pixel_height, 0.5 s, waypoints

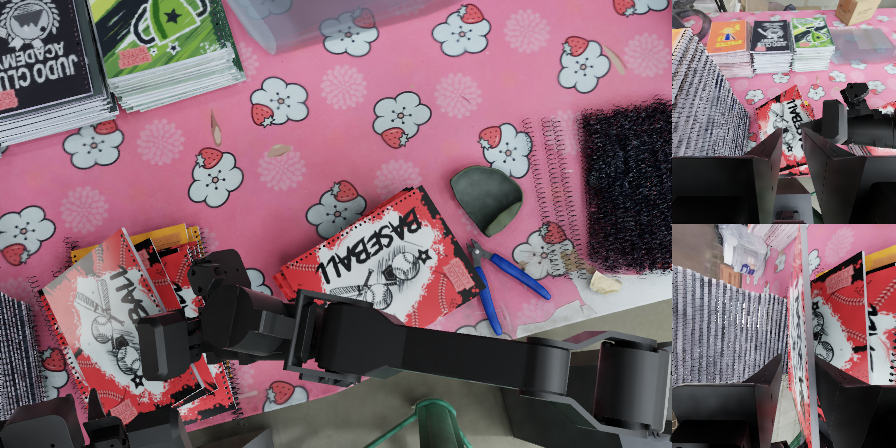R -193 917 47, -86 52 2, 51 83 22, 25. L -223 751 -23, -16 72 67, 98 0 22, 17. Camera 1066, 0 98 18, 100 0 0

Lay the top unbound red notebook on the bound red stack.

R161337123513500475527 L082405316500500500501
